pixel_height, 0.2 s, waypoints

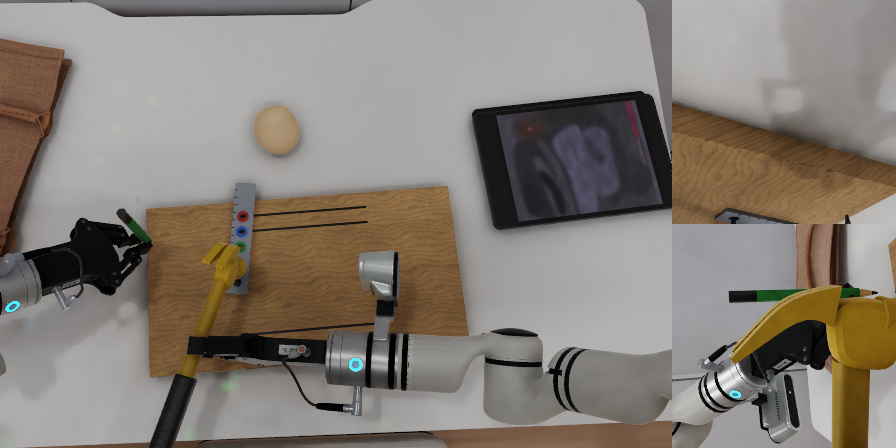R -113 733 58, -98 17 6, 16 99 -4, 23. L -202 778 182, 66 63 42, -54 0 84, 10. Camera 853, 4 97 26, 100 -4 0

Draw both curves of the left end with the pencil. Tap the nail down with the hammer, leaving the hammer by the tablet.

R202353112499499499488 L139244074501501500490
